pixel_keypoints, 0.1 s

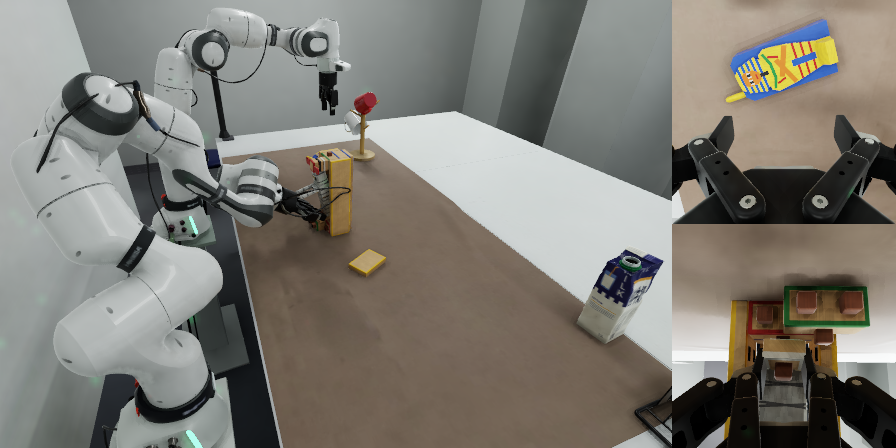R -50 -29 1158, 76 29 58, -41 -48 78, 31. L -33 -472 1531, 0 85 53, 39 49 -78, 87. Camera 647, 0 -85 -53

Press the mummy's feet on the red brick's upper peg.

R453473502486493512484488491 L492290500
